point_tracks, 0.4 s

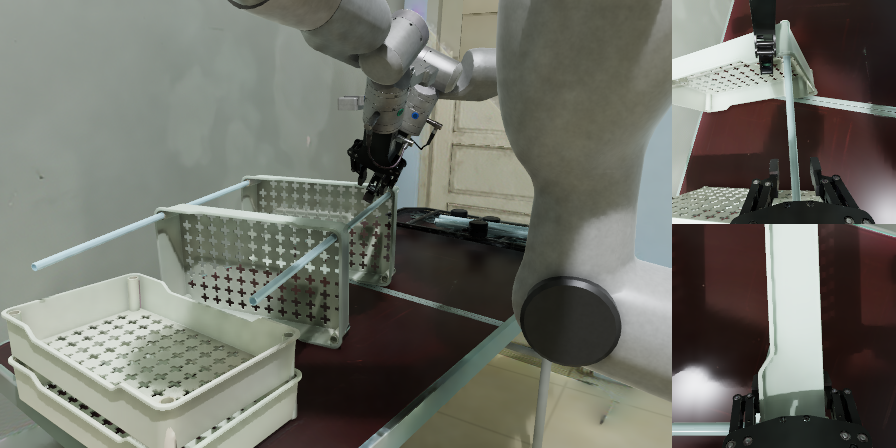R 76 -65 1077, -40 83 38, 34 -25 91, 56. L 61 -71 882, -5 57 82, 87 42 -25, 31. Camera 411, 0 -96 -26
0: (401.8, 136.7, 1.031)
1: (369.1, 194.9, 1.042)
2: (379.8, 187.4, 1.111)
10: (382.0, 127.2, 0.783)
11: (387.7, 186.8, 0.875)
12: (359.5, 174.0, 0.888)

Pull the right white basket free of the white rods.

0: (401.2, 136.4, 1.031)
1: (371.6, 192.5, 1.061)
2: (376.5, 189.0, 1.093)
10: (377.9, 138.1, 0.789)
11: (384.1, 196.3, 0.881)
12: (355.7, 183.2, 0.894)
